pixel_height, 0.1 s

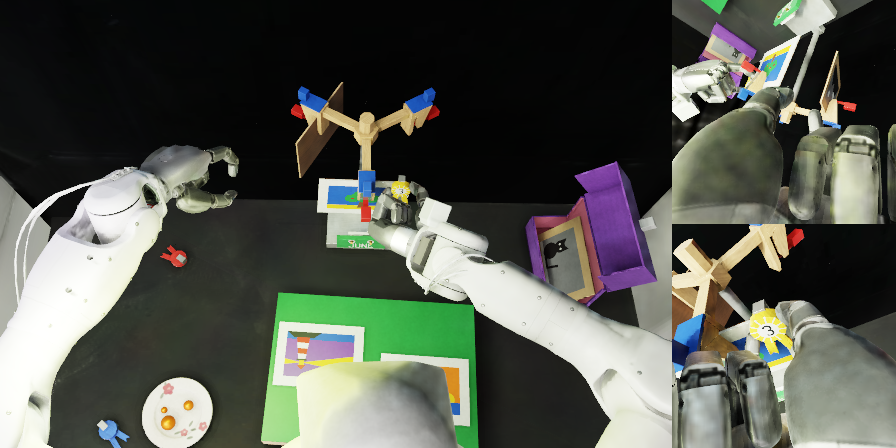R 113 959 549, 4 8 100, 92 -40 0, 32, tips -48 -78 198, -44 -117 199, -22 -77 99, -1 -79 92, 17 -86 81. L -182 891 521, 51 84 15, -6 -14 99, 27, tips -45 80 195, -43 115 196, -20 76 100, 0 78 94, 19 84 83. Camera 1232, 0 90 45, 100 1 0

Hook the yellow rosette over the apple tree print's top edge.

R401190269500500500488t500500500i500500500 L232184340500500500501t500500500i500499500m500500500l500500500
